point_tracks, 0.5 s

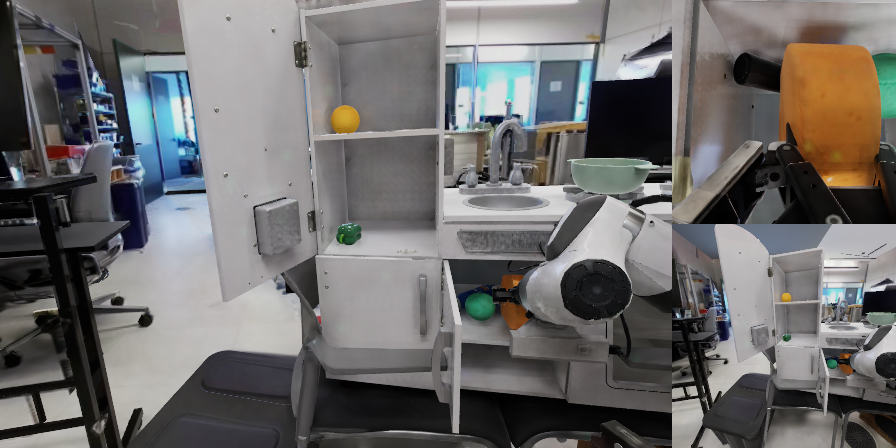R 376 147 748, 24 22 95, -97 2 24, 41. Camera 173, -6 -97 -25
0: (539.5, 294.7, 0.635)
1: (539.7, 297.7, 0.741)
2: (506.4, 296.7, 0.756)

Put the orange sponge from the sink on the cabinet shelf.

0: (531.1, 295.1, 0.667)
1: (522.5, 296.9, 0.777)
2: (511.3, 296.9, 0.783)
